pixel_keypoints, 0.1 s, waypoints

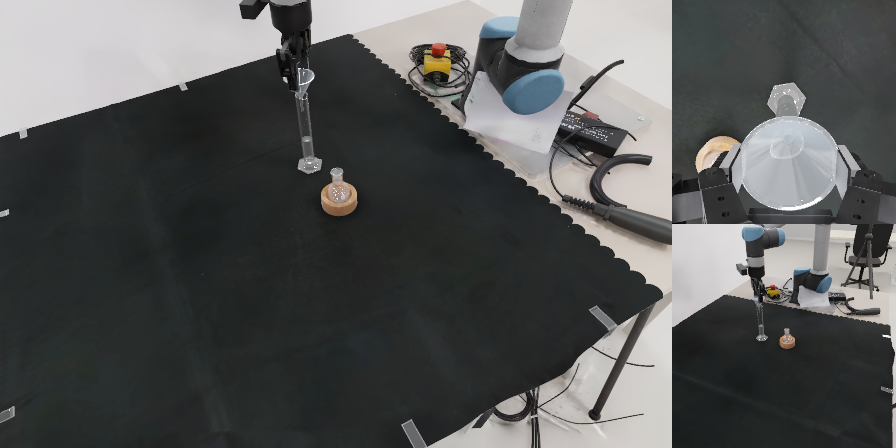R -76 -303 897, 4 64 77, 25 -75 61, 56. Camera 720, -5 -65 -76

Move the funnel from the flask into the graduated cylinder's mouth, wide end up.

R457195502461290516466276488
